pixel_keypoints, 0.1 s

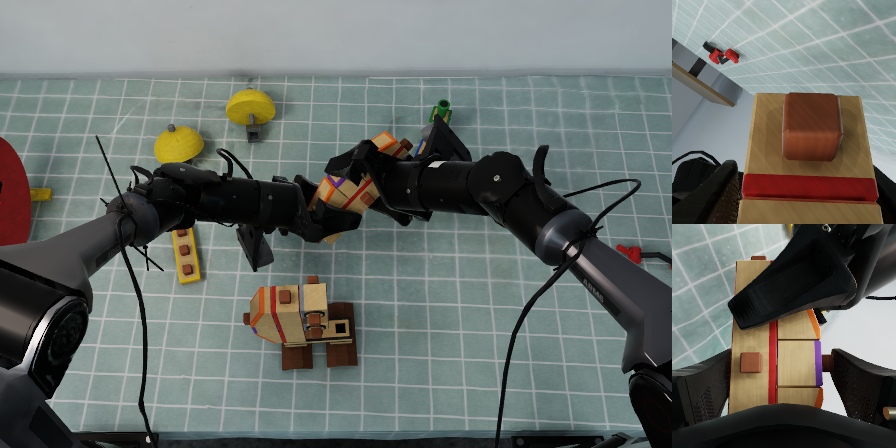R 25 -54 765, -68 -8 73, -61 -49 -62, 74. L 8 -16 787, 88 8 47, -38 -49 79, 47. Camera 852, 0 -40 -92

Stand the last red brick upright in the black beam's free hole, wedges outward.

R591443500530455484507421517 L423465498499458495517493500
